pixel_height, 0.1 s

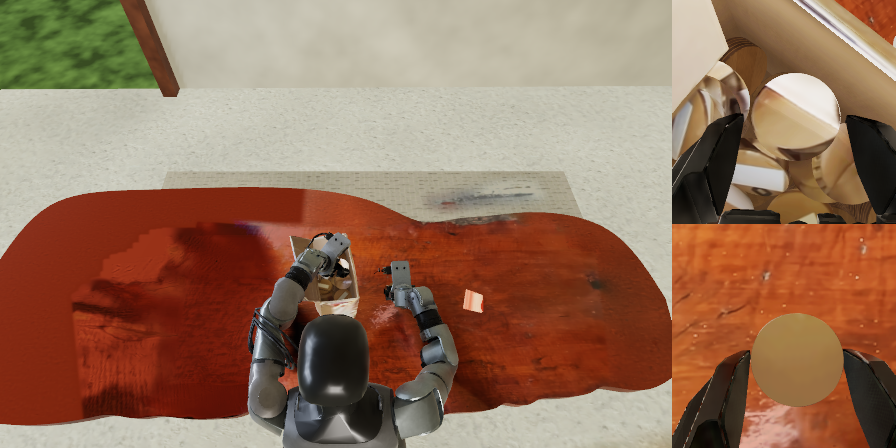R 162 1080 502, 0 85 53, 100 0 -1, 49. L -9 1011 544, 40 85 35, 72 -6 -69, 60. Camera 1117, -1 82 57, 100 2 0

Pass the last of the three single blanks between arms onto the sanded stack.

R396290037501499500495 L339267106500500500498
